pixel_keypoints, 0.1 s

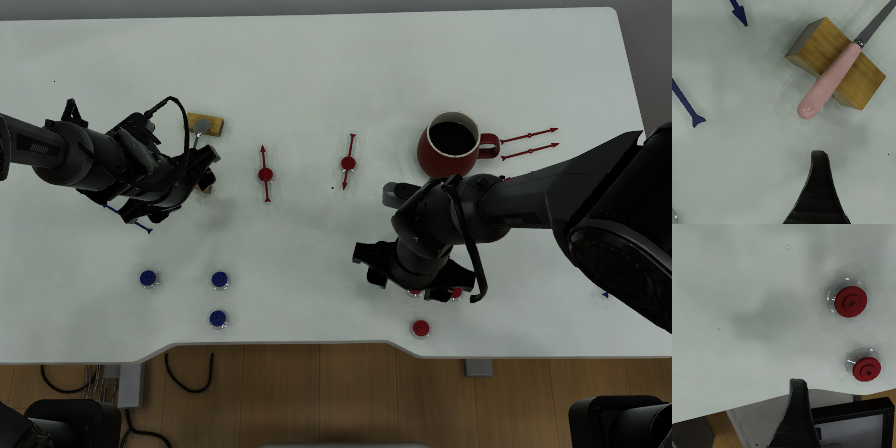R 92 78 787, 0 39 92, 96 24 -10, 51. L -203 -49 841, 13 3 99, 81 -57 -9, 51. Camera 855, -1 -35 -94

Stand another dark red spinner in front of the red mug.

R617541495571579495626615488 L348451496400426495353463498
